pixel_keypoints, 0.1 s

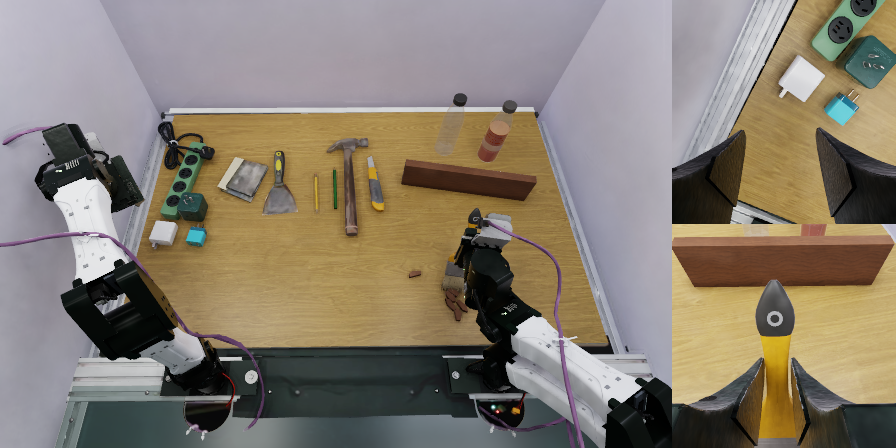R 300 23 925, 17 -75 64, 99 15 -9, 20. L -457 -38 888, -28 0 96, 86 -45 25, 57. Camera 942, 0 -50 -87

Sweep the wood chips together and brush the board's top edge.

R638589492632522495641524497 L273470500303463499270485501
